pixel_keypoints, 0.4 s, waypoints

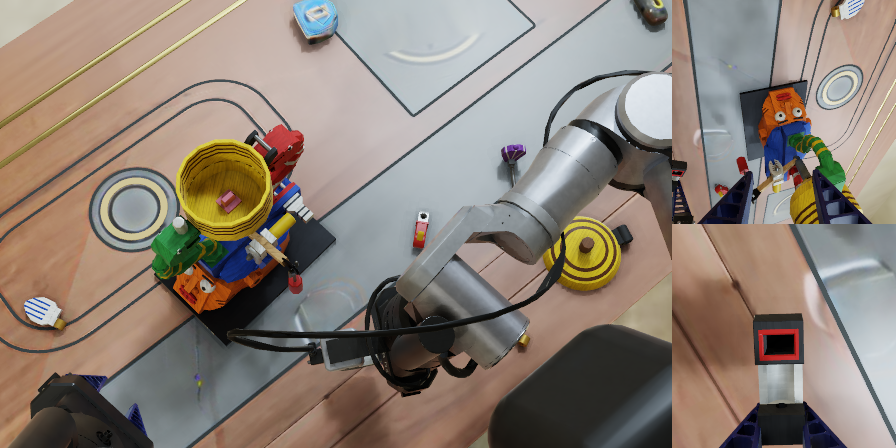R 58 158 1157, -27 32 91, -22 -94 26, 24. L -218 172 922, -6 -12 99, -71 -69 -12, 39. Camera 1201, 0 -34 -94

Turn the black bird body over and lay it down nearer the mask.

R582662510552709511549686506 L256822500261731500301787500
